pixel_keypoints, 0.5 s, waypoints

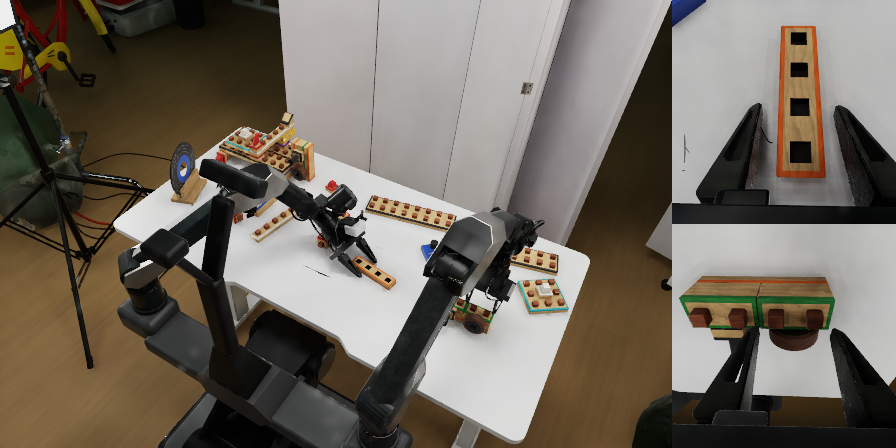R 332 179 1196, -1 73 69, 86 36 -37, 54. L 75 107 1370, 65 75 -7, -66 52 -54, 58. Camera 1042, 0 -72 -69

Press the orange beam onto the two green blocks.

R658556488633599489662618491 L499509499520573501537551498
